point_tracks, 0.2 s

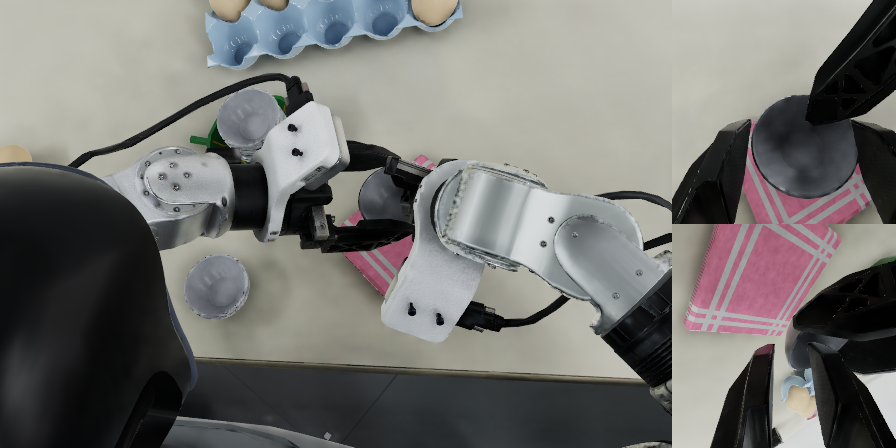R 69 -17 713, -16 -7 99, -92 -34 -17, 19. L 46 -22 720, 94 -4 33, 20 87 -44, 56. Camera 727, -24 -38 -89
0: (477.2, 209.4, 0.595)
1: (451.8, 210.0, 0.716)
2: (404.8, 192.1, 0.710)
10: (241.9, 199.9, 0.680)
11: (407.6, 238.5, 0.703)
12: (385.0, 152.3, 0.737)

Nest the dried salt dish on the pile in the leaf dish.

0: (477.5, 209.4, 0.595)
1: (453.5, 210.2, 0.717)
2: (404.8, 191.3, 0.710)
10: (241.9, 199.9, 0.680)
11: (405.9, 231.9, 0.706)
12: (386.5, 158.3, 0.734)
